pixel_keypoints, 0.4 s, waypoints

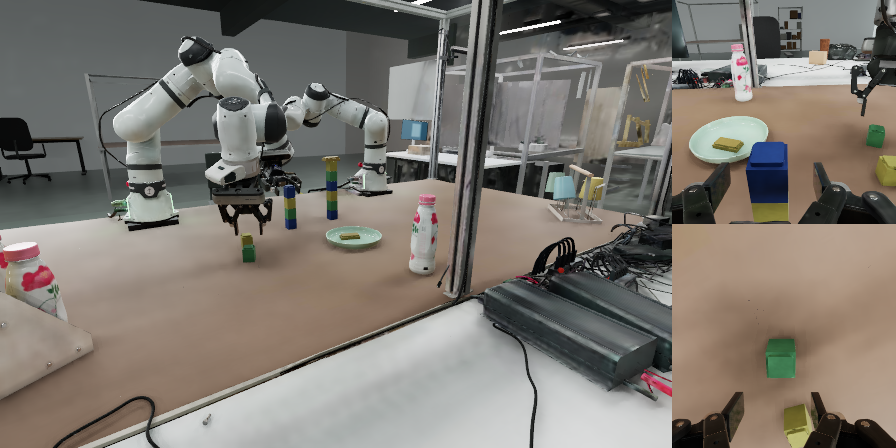R -244 21 976, -3 86 51, -99 3 -11, 64. L -168 -113 1233, 48 51 -71, -87 15 -48, 76. Camera 386, 0 -96 -29

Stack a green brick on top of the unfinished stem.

R409462489430519488396521487 L441430501441454503463450499
